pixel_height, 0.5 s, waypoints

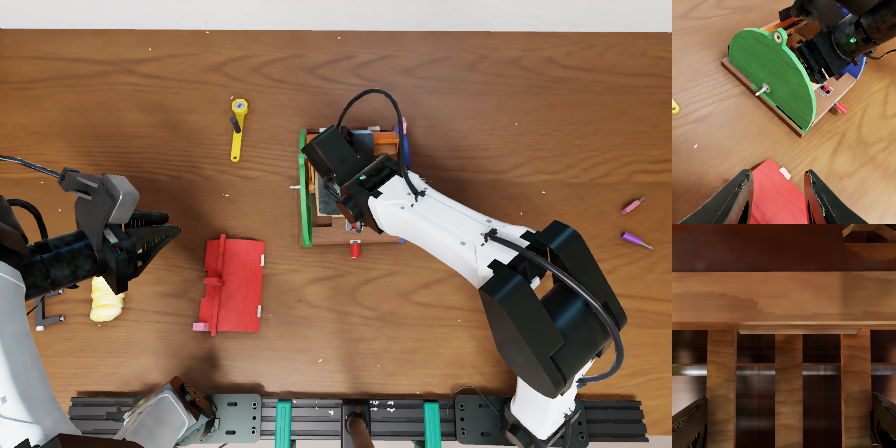R 29 727 308, -2 90 44, 100 1 3, 71. L -221 552 183, 68 53 50, 68 -21 -70, 25. Camera 786, 0 95 32, 100 0 0

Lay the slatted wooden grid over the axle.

R354190055499499500488 L166227234500500500499
